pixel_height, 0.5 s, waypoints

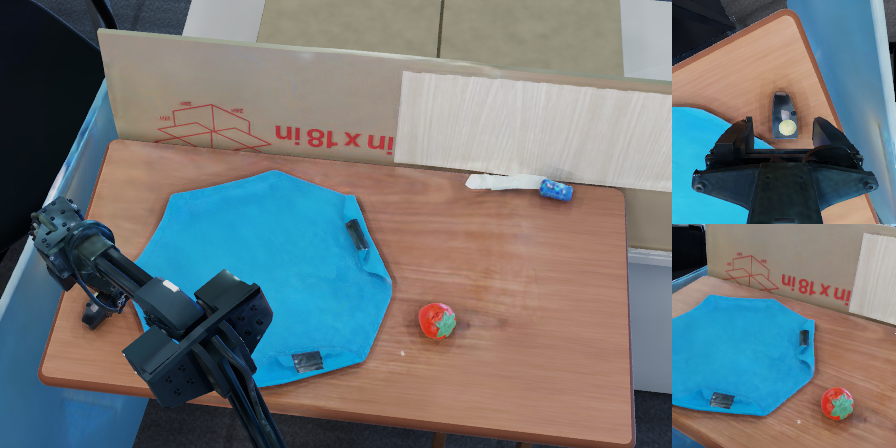R -274 911 469, -2 100 3, -85 -4 53, 50. Camera 965, 0 85 52, 100 0 0

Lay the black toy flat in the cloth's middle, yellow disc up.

R093298038498499498500
